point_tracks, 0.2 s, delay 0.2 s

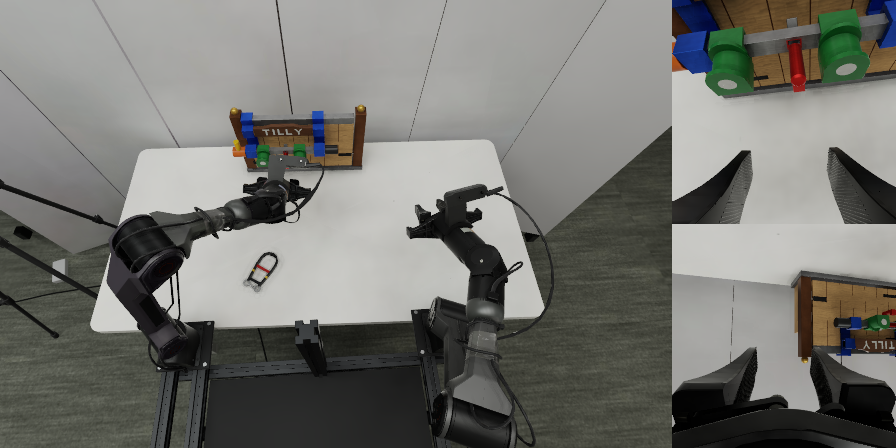R 213 -38 810, -24 -50 83, -96 25 -12, 46. L -149 -105 942, -8 -30 95, 99 6 10, 52. Camera 936, 0 -47 -88
0: (456.6, 235.3, 0.711)
1: (442.7, 203.9, 0.814)
2: (415.9, 210.8, 0.806)
10: (275.9, 194.6, 0.828)
11: (293.4, 185.5, 0.946)
12: (265.9, 183.5, 0.939)

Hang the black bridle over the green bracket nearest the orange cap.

0: (456.6, 235.2, 0.711)
1: (442.7, 203.9, 0.815)
2: (415.8, 210.9, 0.806)
10: (271.9, 211.4, 0.836)
11: (290.8, 225.7, 0.957)
12: (256.1, 214.8, 0.949)
